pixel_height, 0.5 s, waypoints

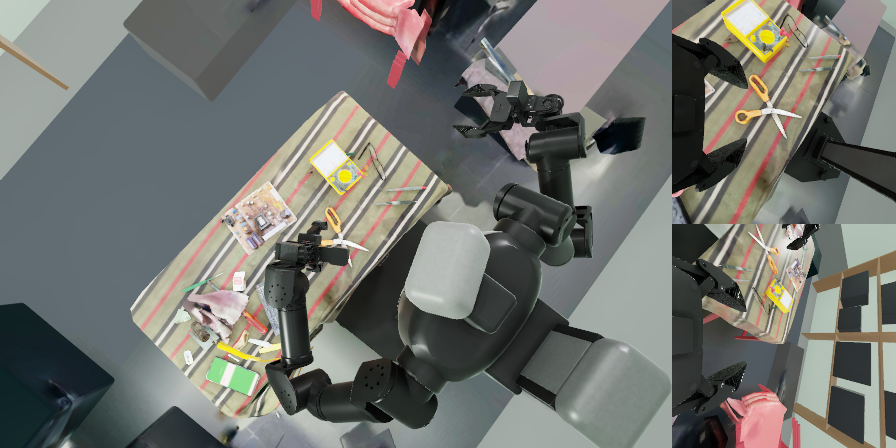R 344 1180 442, -77 58 25, 30 -2 96, 92. L -31 1312 64, 30 95 11, -12 16 -98, 92. Camera 1392, 0 100 10, 100 0 0

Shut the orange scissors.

L332234049486547514500
